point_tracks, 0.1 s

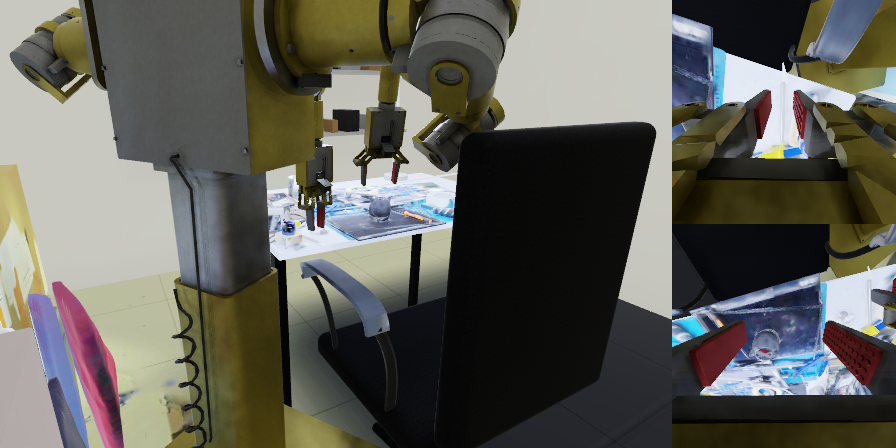R 116 -112 1113, -4 87 50, -97 8 -23, 78. L -53 -2 1078, 1 96 29, -72 21 -67, 24. Camera 384, 0 -95 -31
0: (383.2, 140.1, 1.054)
1: (395.7, 181.8, 1.125)
2: (361.4, 184.0, 1.102)
10: (314.9, 178.0, 1.043)
11: (309.5, 225.0, 1.063)
12: (322.2, 221.5, 1.093)

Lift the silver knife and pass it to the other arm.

0: (383.2, 140.0, 1.054)
1: (395.9, 181.8, 1.125)
2: (361.2, 184.0, 1.102)
10: (315.2, 188.9, 1.051)
11: (310.0, 235.2, 1.072)
12: (322.2, 231.5, 1.101)
